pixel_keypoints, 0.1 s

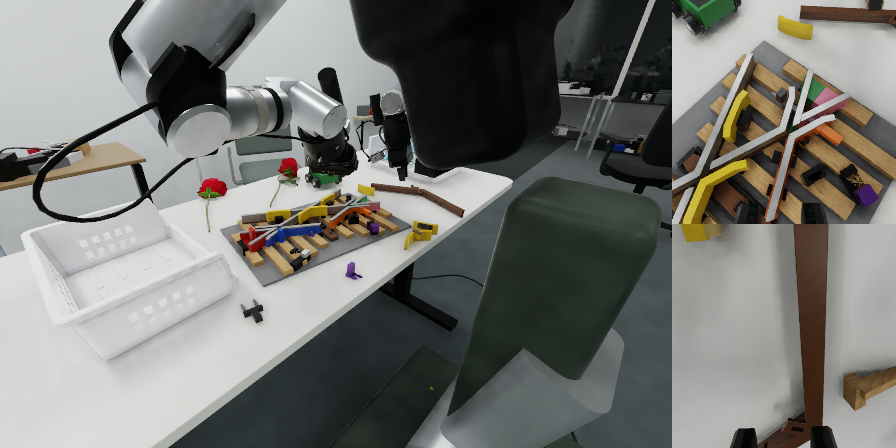R 235 -166 1079, 21 89 40, 39 -45 80, 31. L 0 -132 798, 18 34 92, 96 12 -24, 23. Camera 447, 0 -88 -48

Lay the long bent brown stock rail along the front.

R564377503567433500571424507 L490383500509424499491422501
